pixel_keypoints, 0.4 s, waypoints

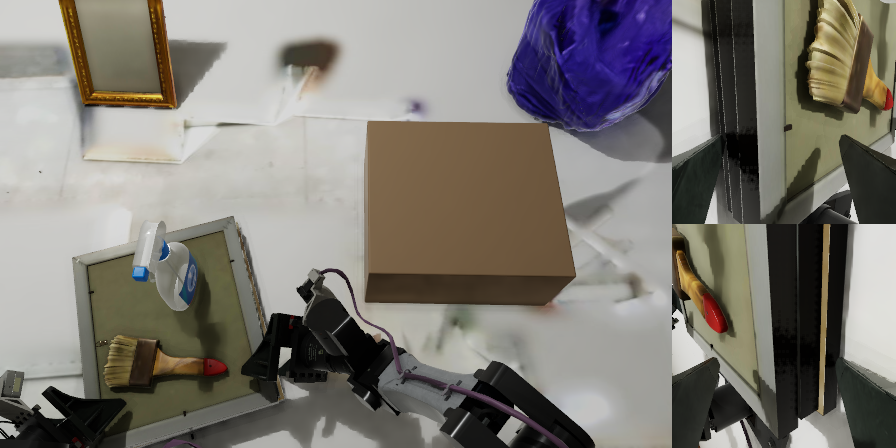R -113 236 900, -81 4 59, 58 23 78, 87. L -371 299 870, 38 -46 80, 65 -49 -58, 87. Camera 963, 0 -44 -90

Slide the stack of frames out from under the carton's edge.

R478718489395711475437711483 L217861498290758493269791498
